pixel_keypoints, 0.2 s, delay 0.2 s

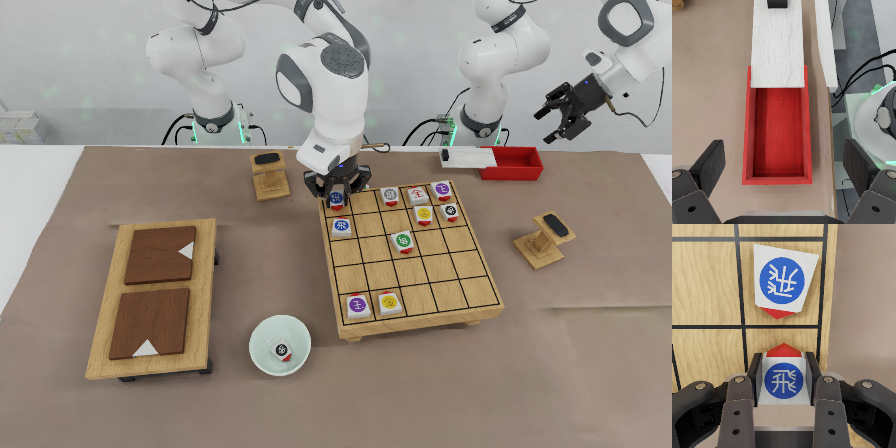R 1 -51 939, -2 59 80, -99 11 -10, 35. L 515 -237 1091, -56 48 67, 1 -81 59, 87. Camera 873, 2 -59 -81

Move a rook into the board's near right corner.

R502408499505465498496467502 L747312500697338502709384498
